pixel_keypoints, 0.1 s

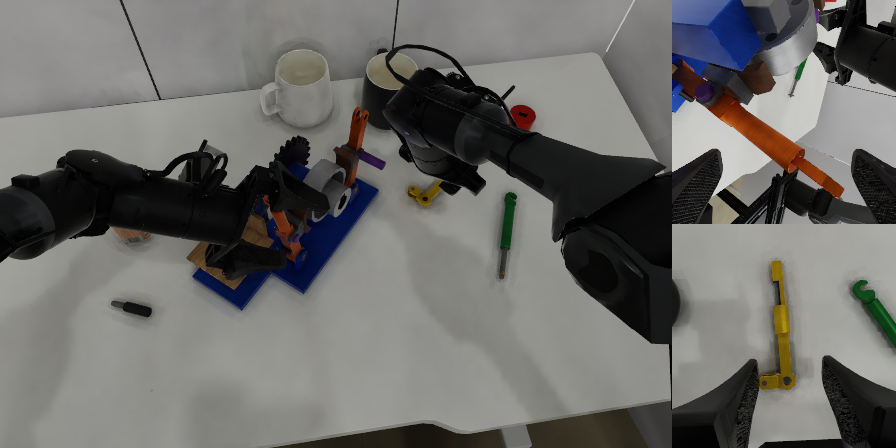R 150 -75 757, 27 21 94, 70 63 -34, 48. L -45 8 603, 84 18 51, 49 -63 -60, 98. Camera 687, 0 -50 -86

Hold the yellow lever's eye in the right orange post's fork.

R594369512591392508626428508 L356480501484461503439555498
